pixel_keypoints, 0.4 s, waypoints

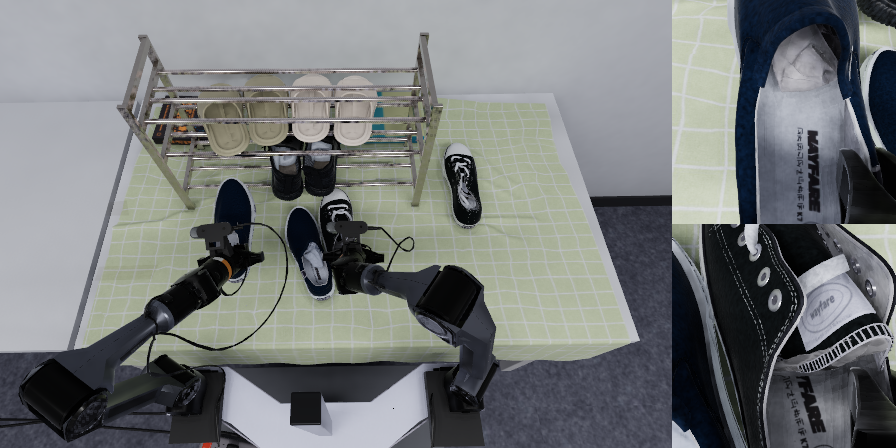R 50 64 1054, 12 -15 98, 99 2 -12, 7. L -218 59 961, 14 -25 96, 98 -11 -17, 10. Camera 1015, -1 -47 -88

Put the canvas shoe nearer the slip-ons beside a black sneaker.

R523560475521544477529544478 L386564499411537500403539498
